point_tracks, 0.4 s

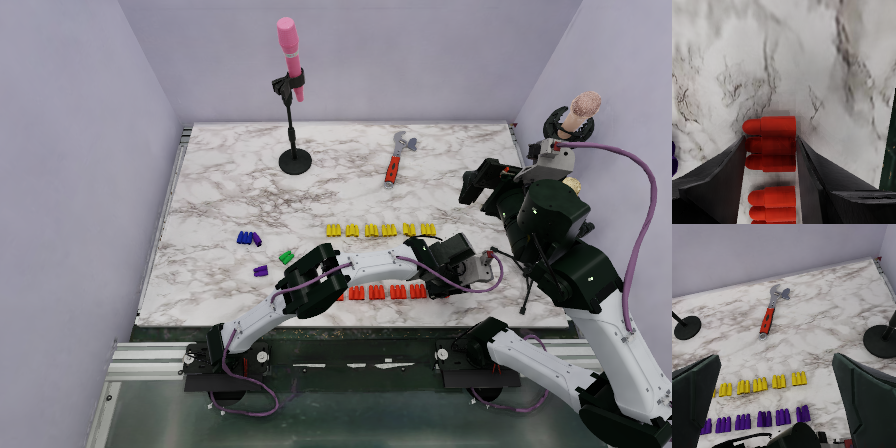R 288 -86 683, 3 -77 63, 98 14 13, 87. L 284 172 974, 58 40 71, 2 86 -50, 36. Camera 947, 0 -51 -86
0: (508.1, 228.1, 0.607)
1: (463.9, 173.3, 0.676)
2: (517.0, 182.3, 0.690)
10: (424.5, 275.0, 0.889)
11: (444.6, 298.7, 0.960)
12: (441.0, 278.6, 0.988)

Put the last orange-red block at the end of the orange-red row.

0: (508.2, 228.1, 0.607)
1: (464.0, 173.2, 0.676)
2: (517.2, 182.3, 0.690)
10: (424.6, 273.9, 0.886)
11: (444.9, 301.0, 0.954)
12: (440.2, 275.4, 0.990)
